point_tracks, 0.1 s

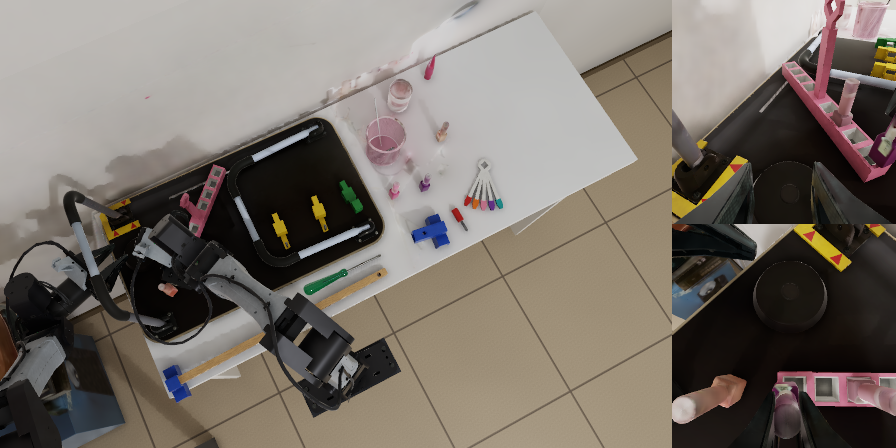R -340 77 1171, -55 7 83, 30 -92 27, 14. L -460 63 1173, 59 -67 45, 79 59 -16, 36. Camera 1249, 0 -26 -97
0: (192.4, 260.2, 1.071)
1: (169.6, 268.7, 1.166)
2: (175.7, 253.4, 1.175)
10: (68.8, 296.1, 1.119)
11: (125.1, 262.5, 1.169)
12: (105.7, 246.3, 1.178)

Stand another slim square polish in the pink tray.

0: (193.7, 257.0, 1.070)
1: (170.7, 261.5, 1.166)
2: (174.4, 252.5, 1.171)
10: (68.9, 296.1, 1.119)
11: (125.2, 262.6, 1.169)
12: (105.6, 246.3, 1.178)
